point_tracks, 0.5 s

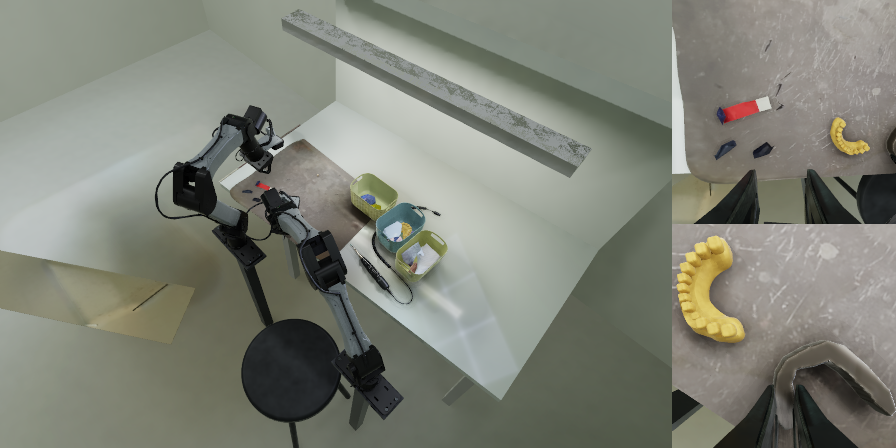R -156 12 1429, 5 13 99, 100 7 -6, 13. L -243 -191 1391, 18 37 91, 74 56 -37, 29. Camera 1207, 0 -57 -82
0: (285.3, 222.8, 1.310)
1: (286.7, 227.0, 1.430)
2: (295.9, 227.6, 1.428)
10: (251.8, 148.8, 1.282)
11: (269.6, 171.6, 1.382)
12: (259.8, 164.3, 1.400)

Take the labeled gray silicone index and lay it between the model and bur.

0: (285.1, 222.5, 1.309)
1: (283.9, 226.6, 1.429)
2: (298.5, 227.6, 1.426)
10: (251.8, 148.8, 1.282)
11: (269.7, 171.6, 1.381)
12: (259.8, 164.3, 1.400)
